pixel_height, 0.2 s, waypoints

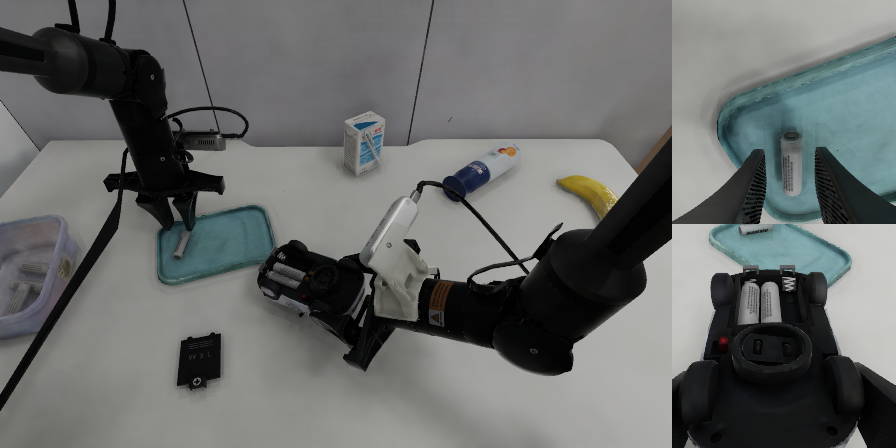R 5 398 241, -75 49 44, 47 -8 88, 80. L -242 425 381, 0 99 -13, 100 0 -2, 27. Camera 465, 0 75 66, 100 -1 0

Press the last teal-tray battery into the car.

R338290068500500500459 L184228023498501499499
